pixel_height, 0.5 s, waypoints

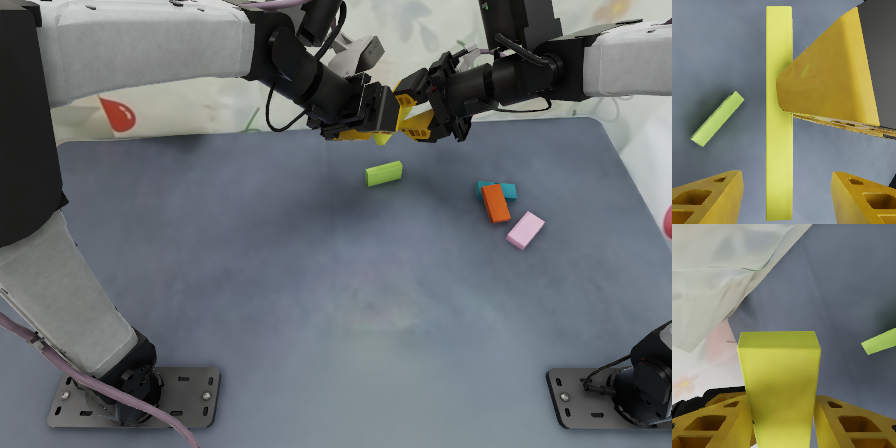R 93 397 460, -76 58 30, 50 81 -32, 29. L 56 395 426, 69 70 16, 69 -59 -43, 44. Camera 542, 0 83 56, 100 0 0

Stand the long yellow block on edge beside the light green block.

R401114145500500500494 L376129147500499501461
